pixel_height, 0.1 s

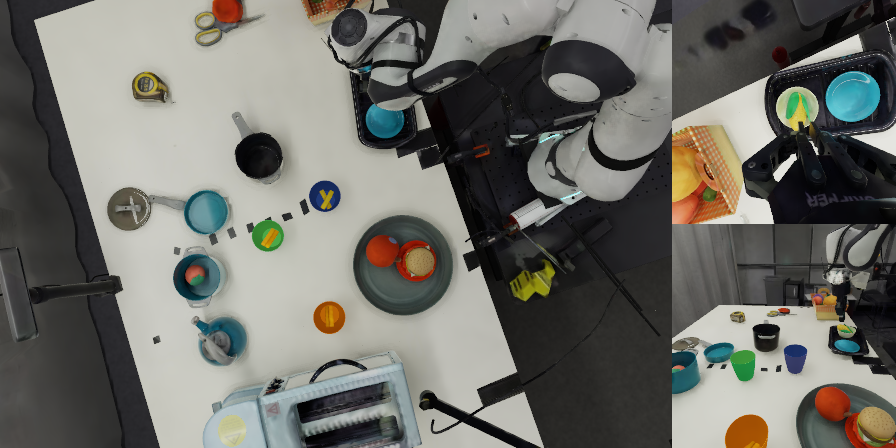R 87 1272 478, 18 98 13, -6 14 -99, 15. Camera 1369, 0 100 8, 100 0 0

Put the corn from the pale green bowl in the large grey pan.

R373069110485478495501
